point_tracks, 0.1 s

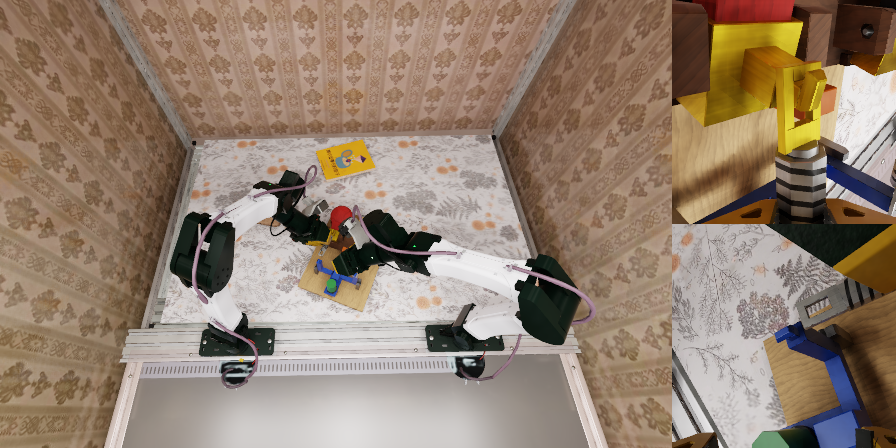R 14 93 874, -73 21 65, 56 -36 74, 47. L -32 49 947, 70 52 49, 66 -21 -72, 14. Camera 958, -3 -49 -87
0: (378.4, 252.2, 0.795)
1: (334.1, 265.2, 0.849)
2: (348.3, 254.0, 0.898)
10: (292.6, 219.1, 0.889)
11: (328.7, 240.4, 0.935)
12: (321.1, 242.4, 0.959)

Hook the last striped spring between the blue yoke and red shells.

0: (378.4, 252.2, 0.795)
1: (334.1, 265.3, 0.848)
2: (348.3, 254.0, 0.899)
10: (292.4, 219.7, 0.880)
11: (327.4, 242.5, 0.929)
12: (320.2, 244.5, 0.949)
